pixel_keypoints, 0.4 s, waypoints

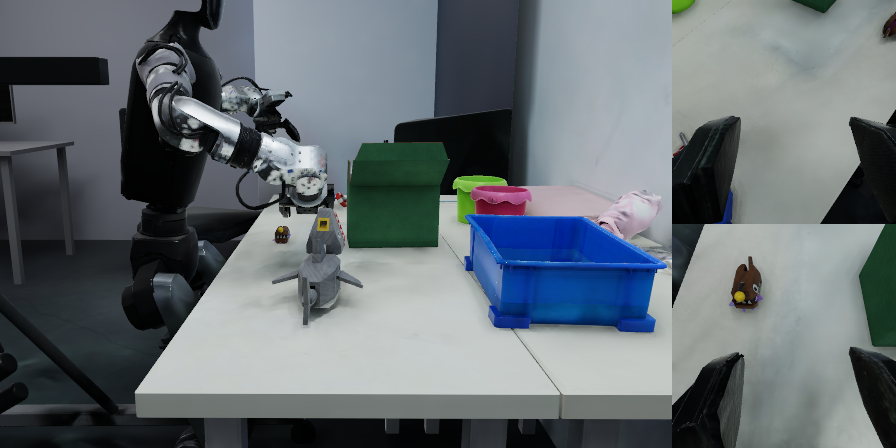R -54 -19 1056, -8 39 92, 100 -1 9, 61. L -122 -202 1443, 58 67 -46, -76 24 -61, 64. Camera 272, 0 -98 -20

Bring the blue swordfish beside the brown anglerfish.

R472439500446485500495484500 L423332540445372547466366560
